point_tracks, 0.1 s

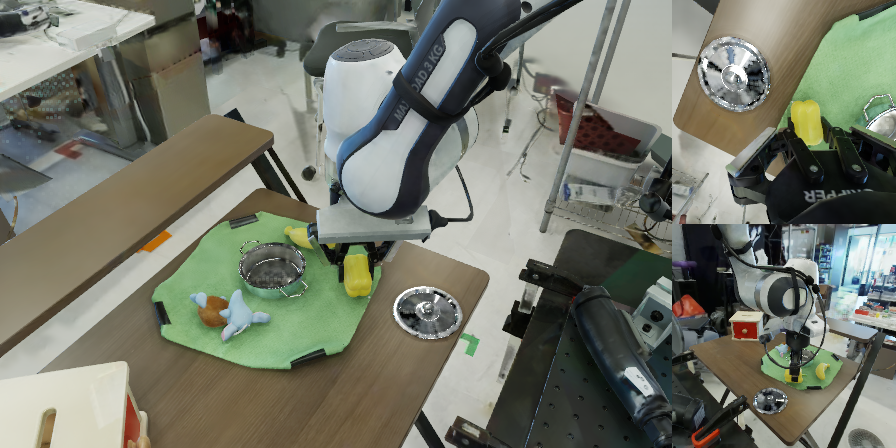R 29 72 835, 0 77 64, -100 6 -7, 40. Camera 620, 0 -77 -64
0: (357.6, 209.0, 0.758)
1: (375.7, 271.0, 0.837)
2: (335.4, 273.7, 0.833)

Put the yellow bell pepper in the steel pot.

0: (358.9, 208.8, 0.757)
1: (363.7, 271.9, 0.835)
2: (350.1, 272.8, 0.833)
